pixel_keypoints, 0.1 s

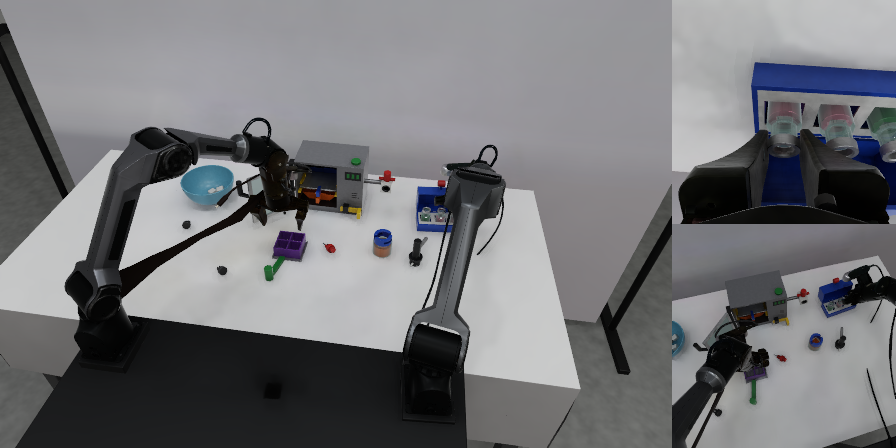R 325 -37 1321, 0 33 95, -100 1 -1, 22. L -134 -5 1221, 4 64 77, -98 -12 15, 86. Camera 888, 0 -76 -65

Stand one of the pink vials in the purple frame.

R632450499626475499614476499 L424443485410489488453497484
